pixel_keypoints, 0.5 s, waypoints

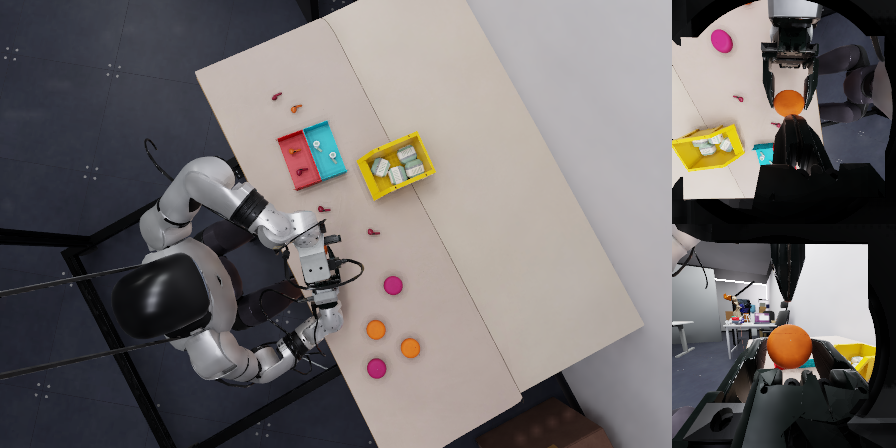R -43 64 931, -19 -97 -16, 98 -19 2, 49. L -48 50 875, 7 28 96, -97 23 0, 0. Camera 1077, 0 -8 -100

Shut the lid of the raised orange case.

R473648493484572530495577532 L470513500473536500482533500
